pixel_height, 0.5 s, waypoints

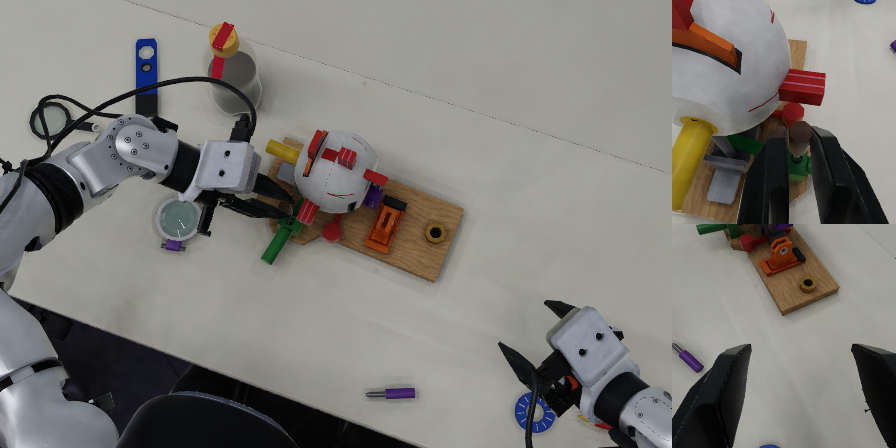R 189 809 109, -53 58 62, 76 0 65, 56. L -58 851 245, 84 50 -21, -25 0 -97, 11. Camera 941, 0 97 26, 100 0 0

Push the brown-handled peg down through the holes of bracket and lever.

R531330132500500500501 L281207085499499501489
